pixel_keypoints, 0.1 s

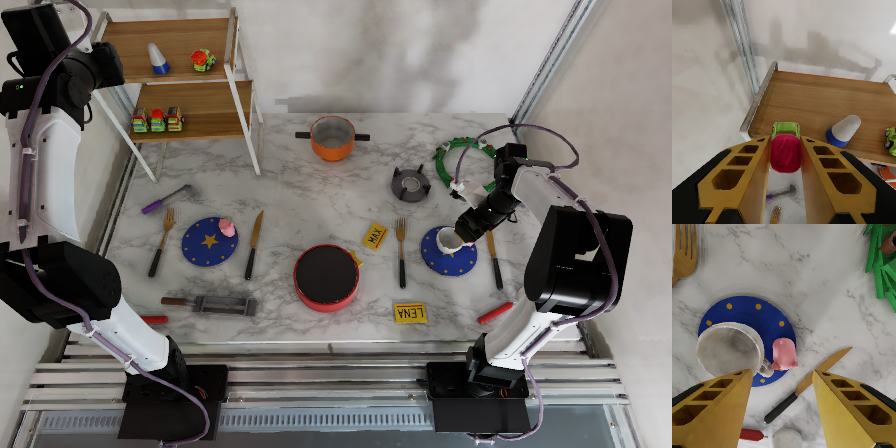R 326 7 899, -10 39 92, 78 -54 31, 55. L -431 -303 686, -21 -57 79, 97 -21 11, 24. Camera 850, 1 -50 -86

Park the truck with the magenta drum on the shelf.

R660472500624519499647491501 L251269534283246532262251533
